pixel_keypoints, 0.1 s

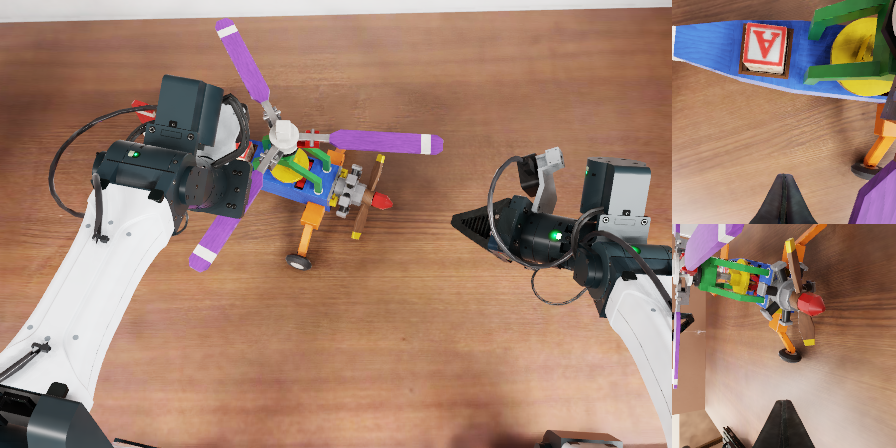R 158 -3 782, -77 -19 61, 55 29 79, 0. L -144 -50 803, 9 -4 100, 98 19 -8, 0. Camera 904, -1 -36 -93

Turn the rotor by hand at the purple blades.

R720526500623492500629499500 L369455479407456481392451482
